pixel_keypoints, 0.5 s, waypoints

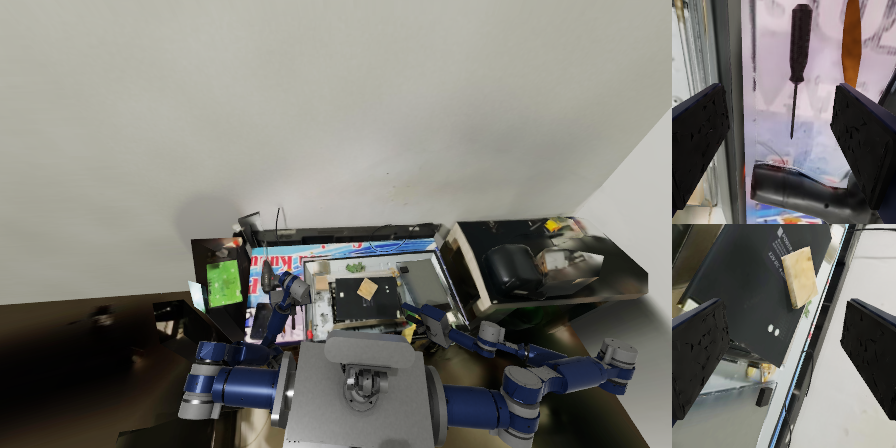R 290 356 1074, -60 -15 79, -36 -83 -43, 60. L -178 364 1131, -2 60 80, -98 14 -13, 55. Camera 1206, 1 -64 -77

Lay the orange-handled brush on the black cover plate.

R597650500 L440617501437638495451632498
